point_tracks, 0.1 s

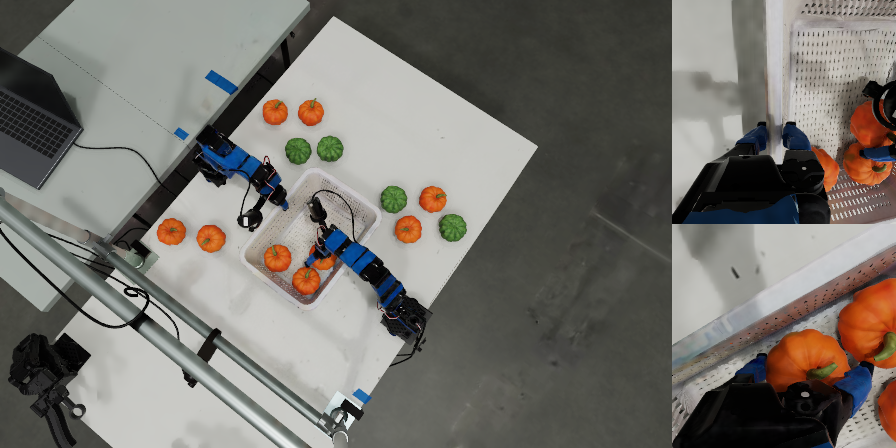R -14 83 1259, 11 34 93, -91 41 -4, 73. L -142 -50 1234, 17 37 91, 78 51 -36, 14. Camera 1282, 0 -25 -97
0: (325.2, 241.2, 1.147)
1: (346.5, 247.7, 1.262)
2: (315.3, 261.7, 1.257)
10: (268.8, 185.2, 1.124)
11: (287.4, 208.4, 1.228)
12: (277.9, 202.0, 1.240)

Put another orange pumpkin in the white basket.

0: (325.7, 240.6, 1.146)
1: (349.6, 246.3, 1.261)
2: (313.3, 262.4, 1.256)
10: (268.8, 185.1, 1.125)
11: (285.4, 207.1, 1.231)
12: (279.8, 203.3, 1.238)
